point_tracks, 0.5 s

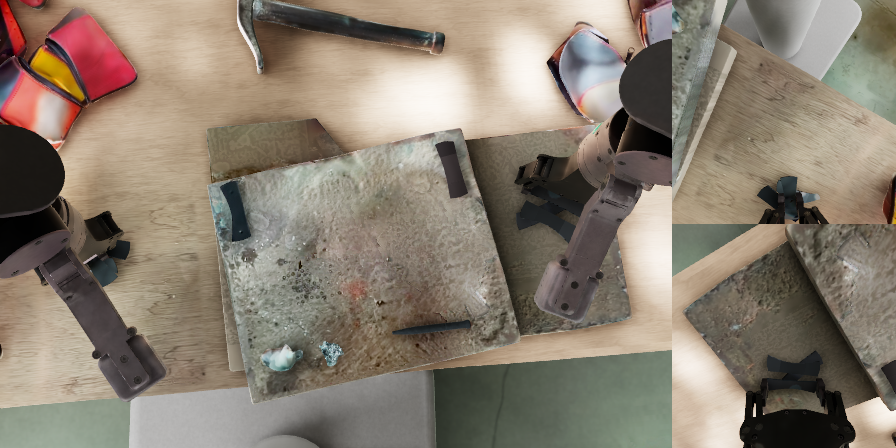R 232 -30 864, -6 19 98, -93 -36 1, 59. L -249 34 841, -5 19 98, -81 56 -15, 14. Camera 857, 6 -19 -98
0: (602.4, 166.0, 0.746)
1: (594.9, 209.1, 0.863)
2: (523.9, 181.8, 0.864)
10: (57.7, 236.6, 0.723)
11: (75.9, 266.7, 0.838)
12: (104.6, 247.6, 0.843)

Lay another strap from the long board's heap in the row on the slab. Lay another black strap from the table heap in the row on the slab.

0: (604.7, 166.3, 0.745)
1: (593.8, 208.9, 0.862)
2: (529.1, 183.7, 0.863)
10: (58.0, 236.6, 0.723)
11: (80.8, 263.4, 0.839)
12: (100.0, 250.7, 0.842)
